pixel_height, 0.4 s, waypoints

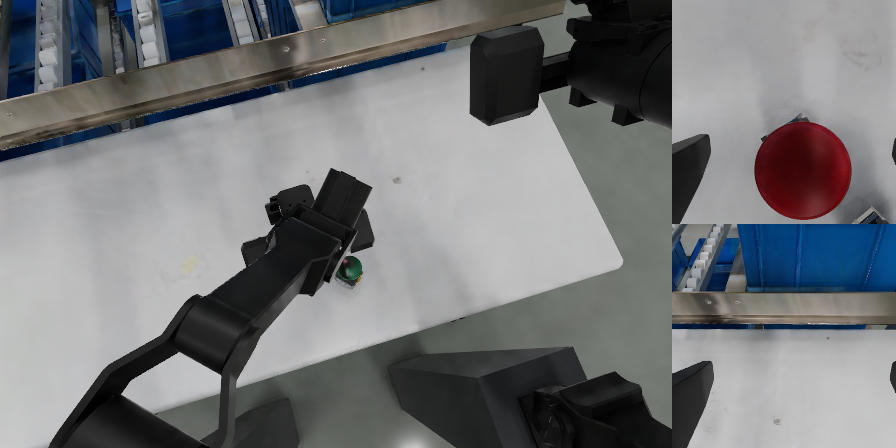R 175 310 267, -25 63 74, 95 2 30, 86. L -42 672 182, -13 93 35, 95 1 32, 86. Camera 746, 1 95 30, 100 -1 0

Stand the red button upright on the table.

L307240075500501500498
